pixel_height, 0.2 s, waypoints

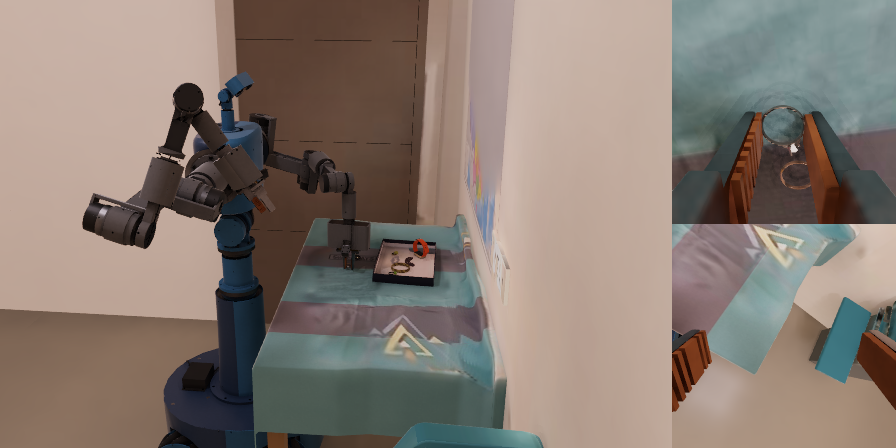R -166 436 1313, 56 82 -6, 39 -33 -86, 68. L 43 805 1807, 0 100 0, -96 0 27, 18. Camera 818, 0 34 94, 100 0 0

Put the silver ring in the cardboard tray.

R265207382 L349260032500500500497
